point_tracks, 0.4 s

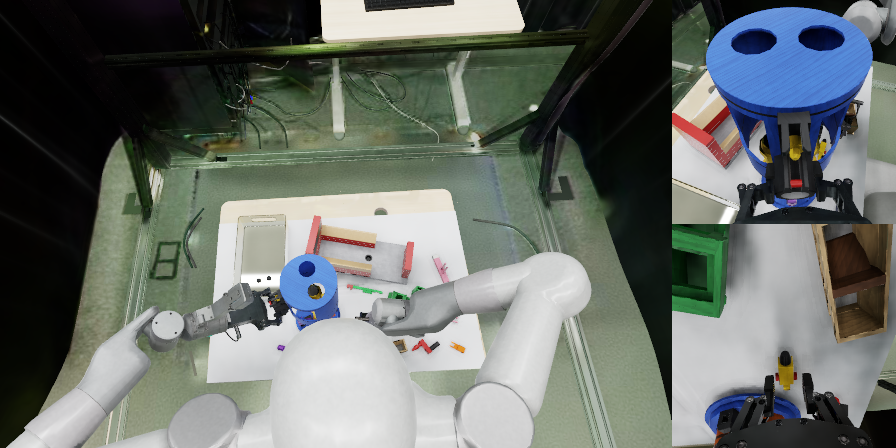R 67 312 1161, -24 42 87, -1 90 -44, 26. L -137 193 960, 80 -10 59, 40 82 -40, 34. Camera 1229, -2 -43 -90
0: (372.9, 323.7, 1.056)
1: (359.3, 324.2, 1.171)
2: (359.5, 340.5, 1.151)
10: (230.2, 317.1, 0.890)
11: (282.4, 315.7, 0.949)
12: (274.7, 295.1, 0.971)

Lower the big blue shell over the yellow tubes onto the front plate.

0: (372.9, 323.8, 1.056)
1: (359.3, 324.1, 1.171)
2: (359.5, 340.7, 1.151)
10: (235.6, 322.0, 0.937)
11: (282.7, 314.0, 1.003)
12: (280.0, 306.7, 1.011)
